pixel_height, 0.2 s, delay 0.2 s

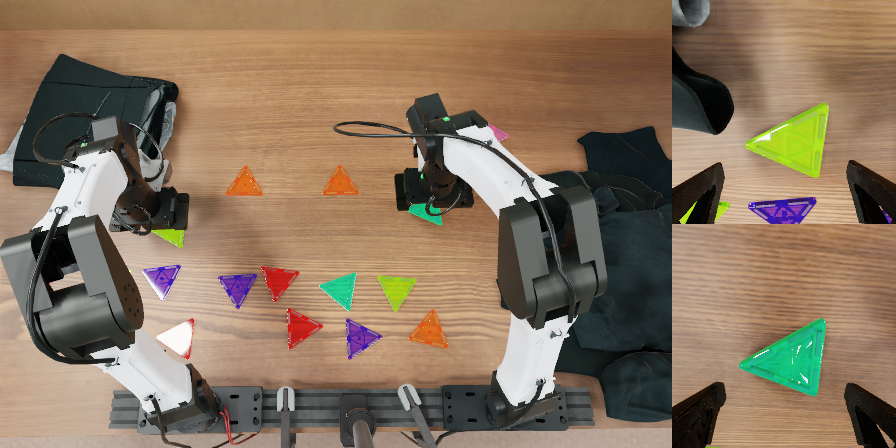R 173 864 331, 2 100 -4, 100 -2 5, 85. L -319 861 291, 1 100 -4, 100 0 3, 85. Camera 899, 0 95 32, 100 0 0

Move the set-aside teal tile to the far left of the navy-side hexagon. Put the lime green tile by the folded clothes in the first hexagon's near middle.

R428202044504497502501 L158223043503504500501
